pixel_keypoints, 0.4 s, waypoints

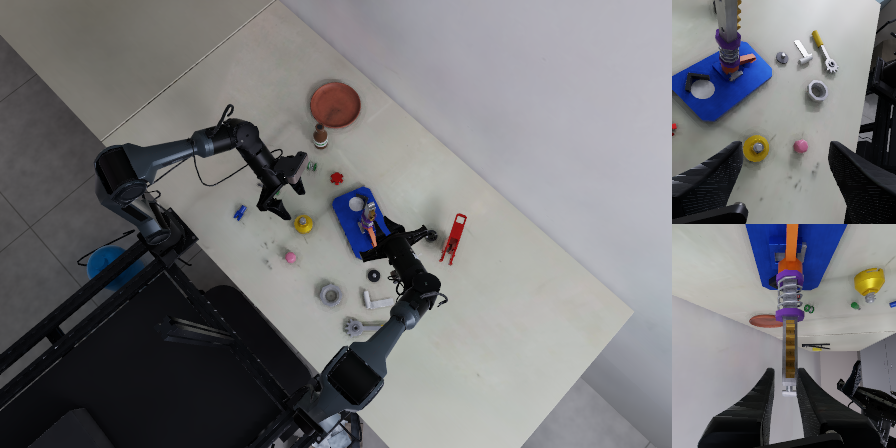R 110 3 1193, -33 -63 70, -92 38 -10, 20. L -104 -52 1204, 45 65 61, -38 76 -53, 78. Camera 1337, 0 -27 -96

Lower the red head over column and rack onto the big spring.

R566557498550502499538510499 L430415500447493498466444502
